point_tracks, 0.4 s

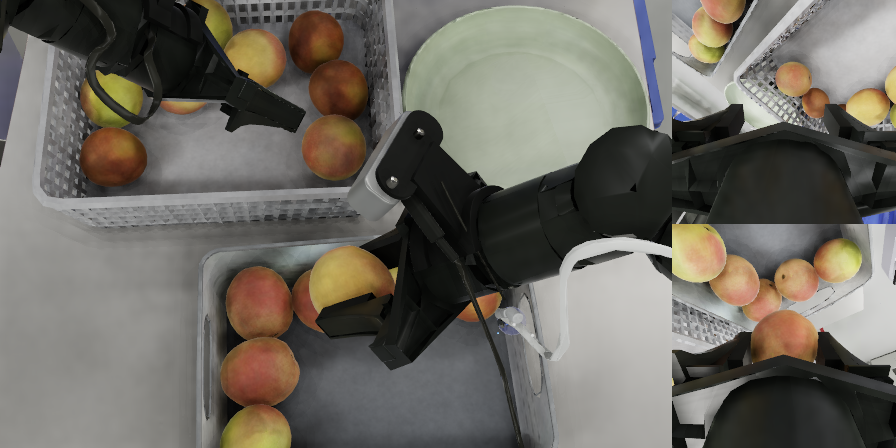R 15 44 642, -68 27 68, -39 65 -65, 50. L -66 -99 721, 64 25 73, -62 -40 68, 81. Camera 726, -2 -47 -88
0: (497.7, 242.8, 0.561)
1: (375.8, 254.0, 0.665)
2: (337.3, 325.0, 0.619)
10: (124.2, 32.5, 0.633)
11: (214.5, 75.7, 0.755)
12: (287.8, 116.3, 0.686)

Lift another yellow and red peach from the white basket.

0: (477.6, 263.6, 0.560)
1: (374.5, 289.5, 0.668)
2: (325.9, 344.8, 0.623)
10: (142.4, 3.2, 0.654)
11: (213.5, 26.2, 0.780)
12: (272.9, 105.9, 0.730)
